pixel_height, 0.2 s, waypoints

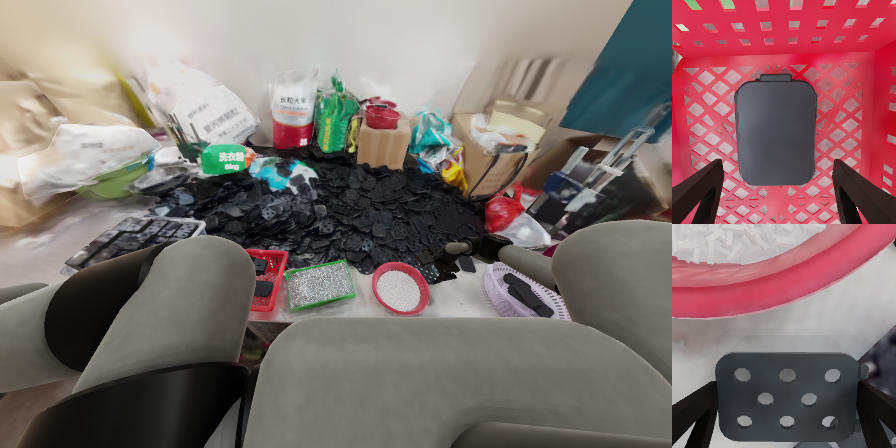R 349 633 359, -27 96 -7, -25 0 97, 78. L -290 617 312, 29 96 -3, -9 0 -100, 64. Base. Camera 677, 0 72 70, 100 0 0

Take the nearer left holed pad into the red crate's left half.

R429266088492507513489 L250275110501500495499 B500500500
